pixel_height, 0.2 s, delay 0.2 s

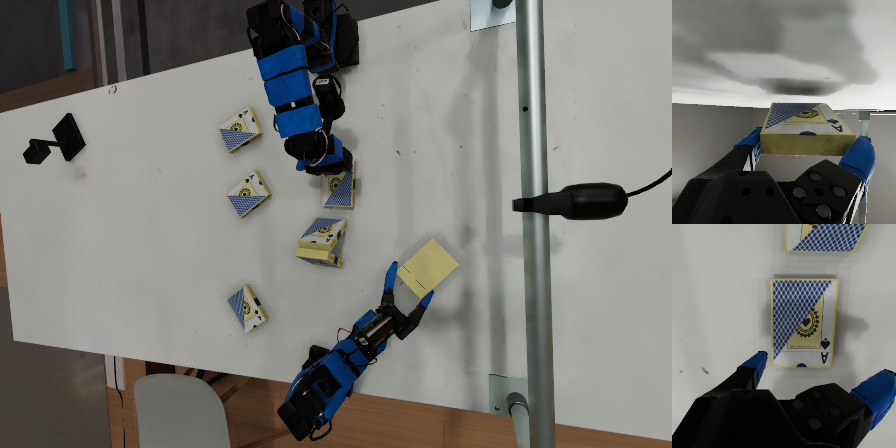R -220 591 53, 3 99 -17, -100 3 3, 85. L -72 605 -154, 65 43 62, -70 3 71, 68. Camera 645, -36 93 -7, 93 36 0

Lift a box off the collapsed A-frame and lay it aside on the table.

R343170044500498500500 L419294042501502499460
